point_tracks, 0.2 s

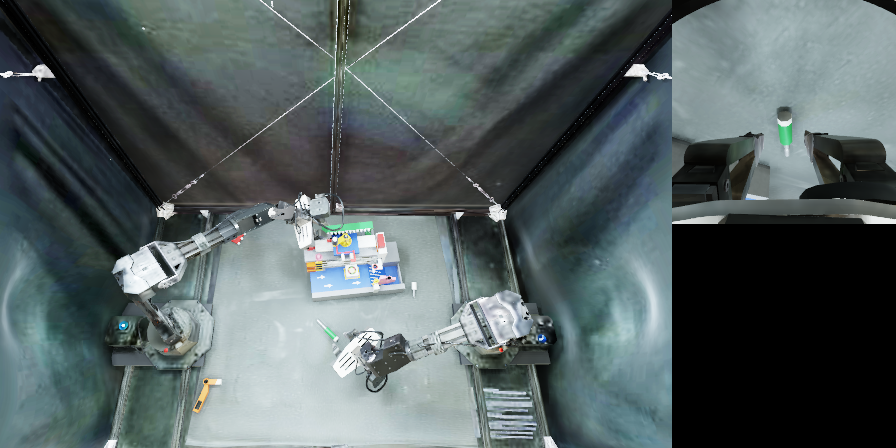R 15 348 1132, -37 5 93, -73 60 -32, 35. L -26 20 1124, 69 24 68, -12 -89 43, 28. Camera 1219, 3 -43 -90
0: (358.1, 351.8, 1.020)
1: (347.6, 334.9, 1.141)
2: (334.3, 347.7, 1.123)
10: (295.9, 220.8, 1.042)
11: (326.1, 223.3, 1.134)
12: (327.9, 238.1, 1.113)

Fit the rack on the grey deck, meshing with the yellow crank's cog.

0: (358.2, 351.7, 1.020)
1: (347.8, 334.7, 1.141)
2: (334.1, 347.9, 1.122)
10: (296.6, 222.6, 1.055)
11: (326.6, 229.5, 1.142)
12: (327.3, 235.5, 1.133)
